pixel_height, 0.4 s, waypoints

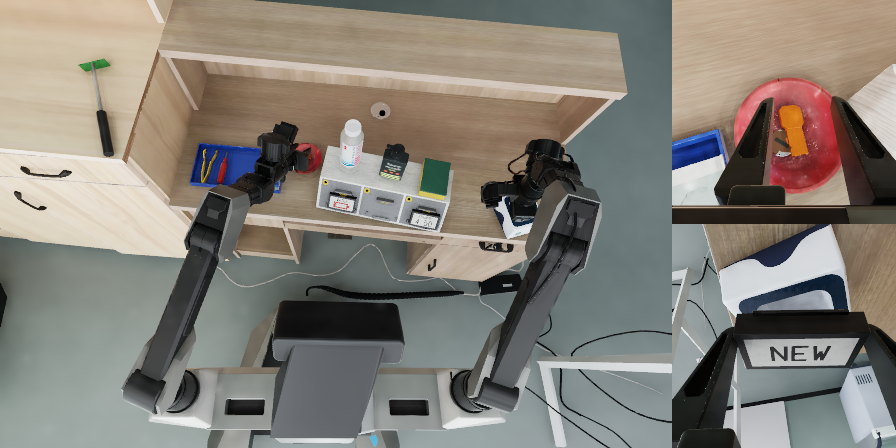R 480 905 375, 20 97 12, 7 -13 99, 76. L -81 937 553, 40 52 75, 91 -12 -40, 35. Camera 1018, 1 94 33, 100 -1 0

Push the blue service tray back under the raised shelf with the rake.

R483212116528541527459 L259130183493484505501
